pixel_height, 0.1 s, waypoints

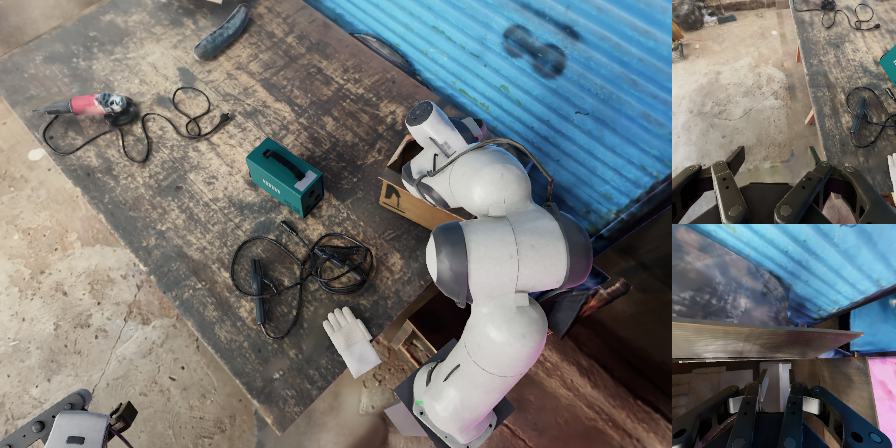R 383 1015 657, 58 81 6, 73 -49 -47, 31. L -416 821 14, -29 88 38, 80 0 60, 85. Camera 1222, 0 90 44, 100 0 0

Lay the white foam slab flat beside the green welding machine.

R470189172495497498501 L099425401500500500501
